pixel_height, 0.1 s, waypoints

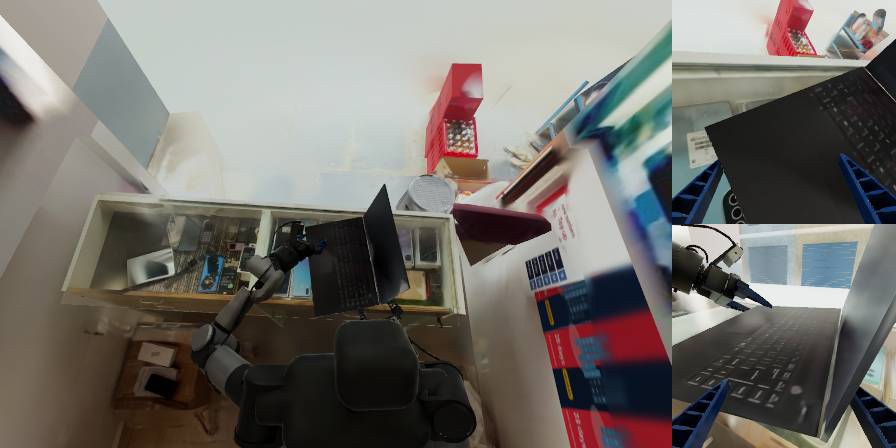R 146 1107 207, -47 10 87, 88 -2 48, 94. L -69 1124 461, 53 51 68, 85 -36 -38, 92. Camera 1156, 1 91 42, 100 -2 0

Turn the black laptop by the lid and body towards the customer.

R368305052501500503497 L318236039501504499499
